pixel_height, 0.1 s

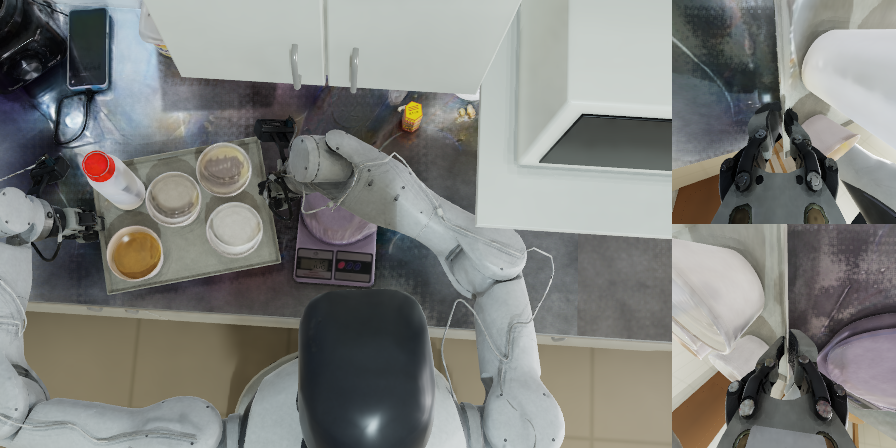R -127 1557 349, -45 89 -4, 88 45 14, 4. L -451 1558 292, 43 90 11, 88 -44 15, 4. Camera 1624, 0 98 19, 100 0 0

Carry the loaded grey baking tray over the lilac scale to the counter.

R261198052500499501496 L095228049499498499496
